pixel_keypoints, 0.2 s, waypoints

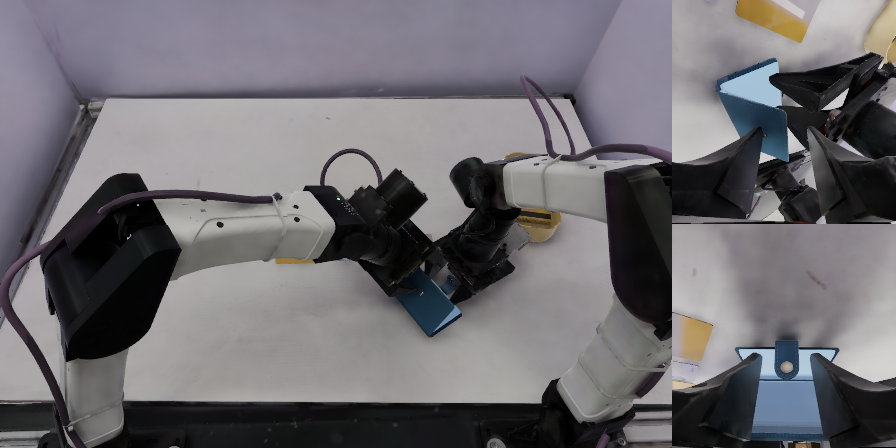R 180 108 777, -11 63 77, 56 68 -48, 49. L 133 76 722, 47 22 85, 67 -72 -18, 49. Camera 705, 0 -59 -80

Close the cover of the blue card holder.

R628536503593580500619621502 L554553492598549493569592492
